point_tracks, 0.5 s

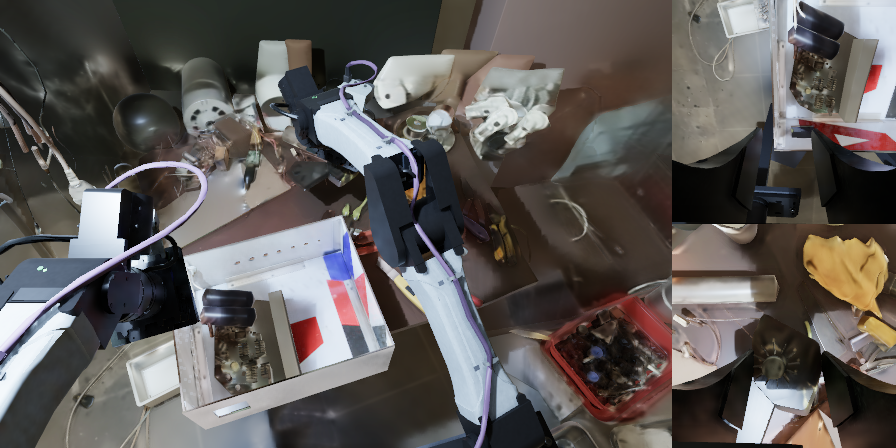R 23 -141 894, 40 -10 91, 85 41 -33, 67. L -230 132 592, -13 17 98, 95 -25 17, 49. Camera 797, 0 -56 -83
0: (322.0, 152.5, 0.785)
1: (329.2, 148.0, 0.908)
2: (365.5, 163.1, 0.880)
10: (139.9, 325.9, 0.474)
11: (192.8, 313.3, 0.598)
12: (141.0, 328.0, 0.586)

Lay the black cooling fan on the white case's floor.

0: (324.3, 150.1, 0.677)
1: (324.9, 143.9, 0.795)
2: (349.3, 148.2, 0.789)
10: (139.8, 325.8, 0.474)
11: (193.0, 313.3, 0.598)
12: (140.7, 328.1, 0.586)
